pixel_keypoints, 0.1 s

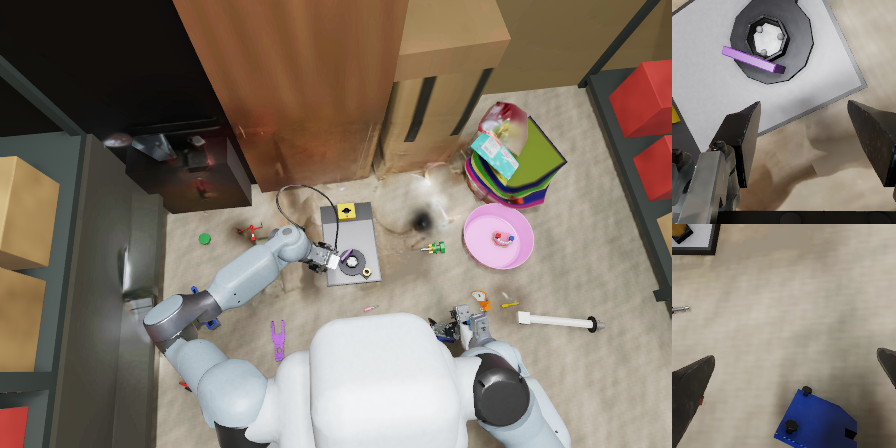R 342 292 1306, -23 -17 96, 96 -20 20, 97. L -22 127 1373, 34 24 91, -33 93 -12, 55. Camera 1493, -1 -34 -94

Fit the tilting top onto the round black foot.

R624665499591647505623641499 L470554487485578486491541485
